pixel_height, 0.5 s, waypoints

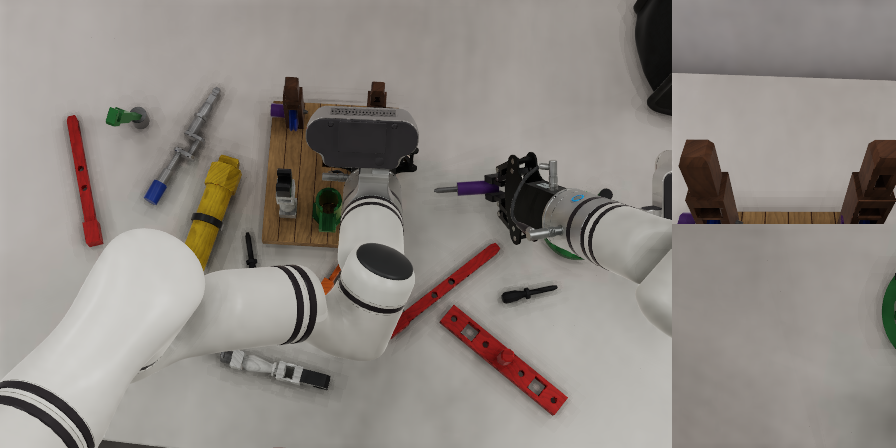R 172 955 314, -32 82 47, 8 52 -85, 13. L 42 971 380, 5 71 70, 100 0 -7, 8. Camera 1018, 0 96 28, 100 0 0

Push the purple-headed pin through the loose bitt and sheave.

R457120064527513506487 L374136046501499500492
